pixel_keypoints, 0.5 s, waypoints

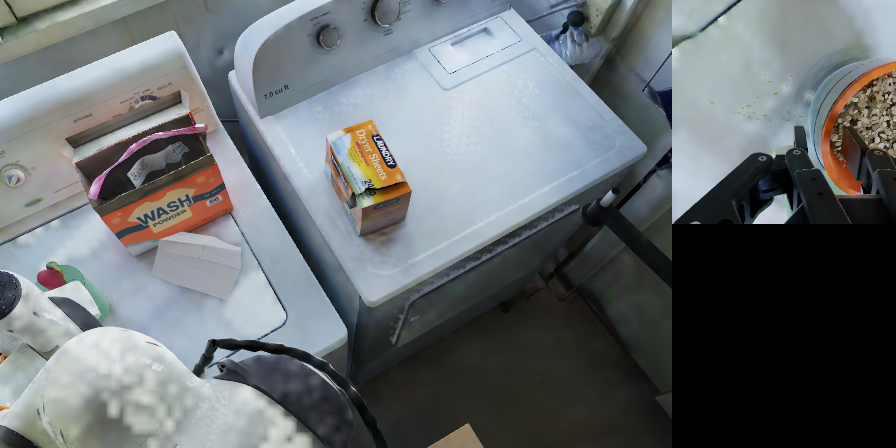R -460 230 952, -17 42 89, -98 -17 -10, 32. Camera 1041, 0 -44 -90

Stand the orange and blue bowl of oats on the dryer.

R213674500239699499226697502
